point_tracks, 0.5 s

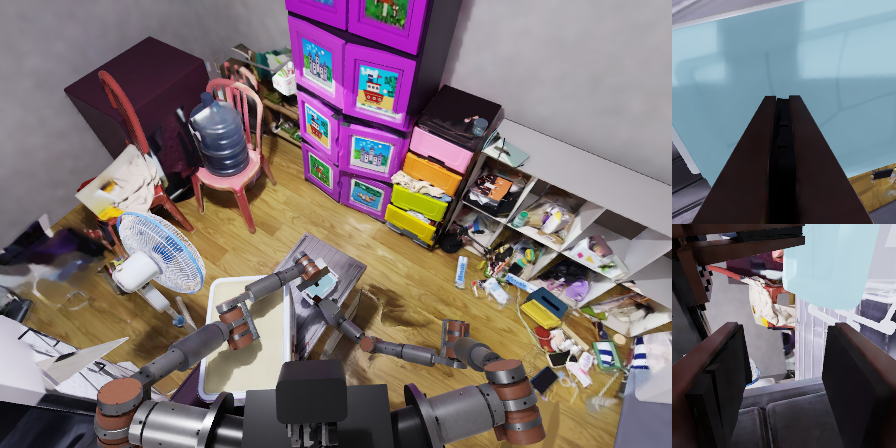R -75 312 1505, -66 -41 63, 25 67 70, 31. L -85 248 1563, 15 45 88, 83 -55 14, 0. Camera 1548, 0 -54 -84
0: (337.2, 318.1, 1.430)
1: (315.7, 297.8, 1.487)
2: (319.3, 304.5, 1.523)
10: (309.8, 273.6, 1.457)
11: (317.7, 281.7, 1.564)
12: (313.8, 284.4, 1.562)

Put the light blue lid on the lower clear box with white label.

0: (344.3, 313.3, 1.456)
1: (323.4, 291.7, 1.504)
2: (325.8, 298.0, 1.544)
10: (308.9, 273.8, 1.458)
11: (316.7, 282.2, 1.565)
12: (312.7, 285.0, 1.562)
